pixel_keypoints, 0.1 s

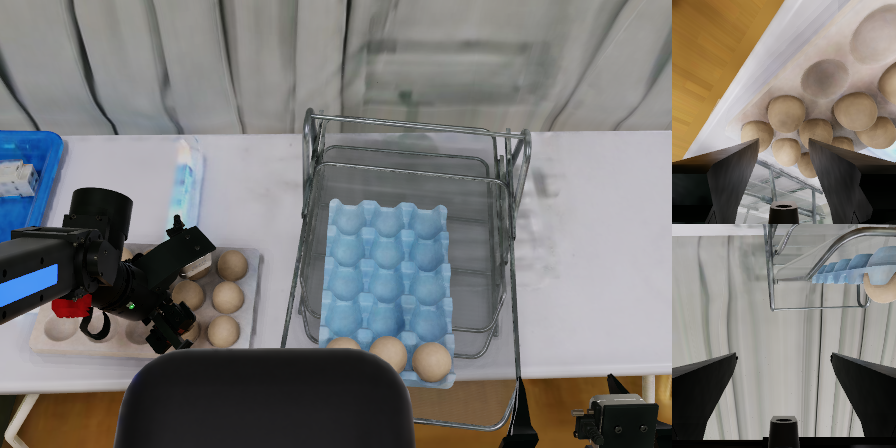R 217 156 655, -5 -73 68, -100 2 -6, 86. L -202 114 875, 30 34 89, -66 -61 45, 47. Camera 856, 3 -59 -80

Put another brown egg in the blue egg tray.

R770898500 L287604507325610508357668505
